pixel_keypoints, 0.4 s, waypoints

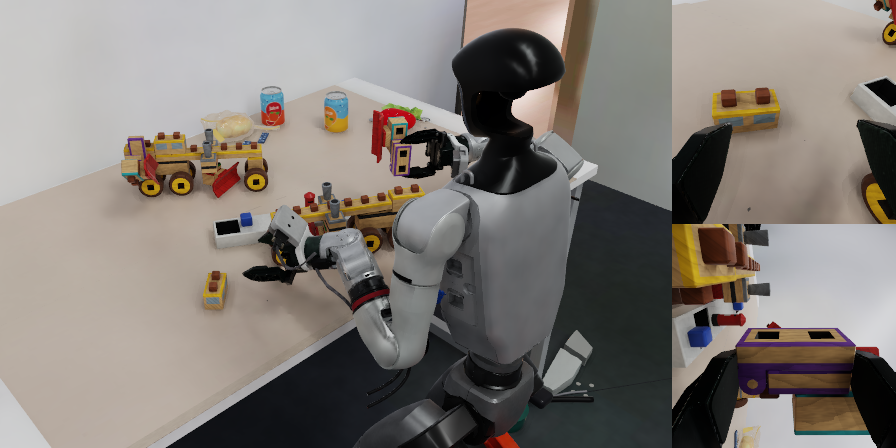R 131 -127 1324, -92 19 -33, 2 -85 -53, 63. L -135 55 1179, -91 10 39, 24 -65 72, 78. Camera 754, -1 -84 -54

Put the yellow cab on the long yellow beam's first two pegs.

R628389504574429501577380507 L473540513413550502406605488
